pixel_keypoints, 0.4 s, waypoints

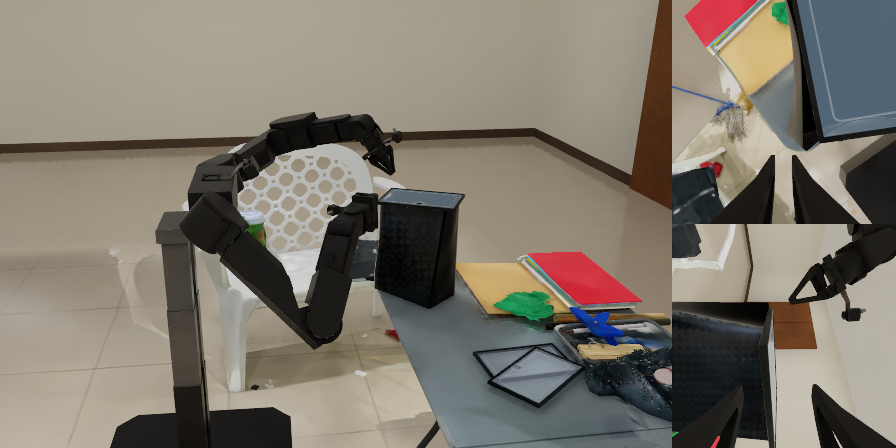R 111 -57 1917, 40 -32 86, -2 -94 -34, 54. L 176 -170 2122, 54 82 17, -50 48 -72, 13. Base. Camera 958, 0 -94 -34

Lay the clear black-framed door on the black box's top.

R521488492537489494537448492 L535374500551425498558417502 B500500500
